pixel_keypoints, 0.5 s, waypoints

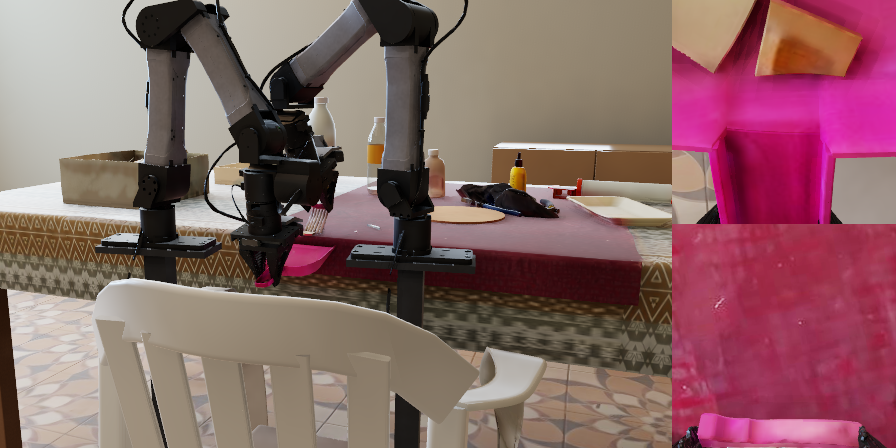R -35 -37 1279, 25 82 52, 86 6 -50, 49. L -117 94 1123, 3 95 32, 94 8 -34, 26. Camera 261, 0 -98 -19

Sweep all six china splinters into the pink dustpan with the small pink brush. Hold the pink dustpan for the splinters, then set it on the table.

R461346471470431462481432479 L429480504441576513431574505
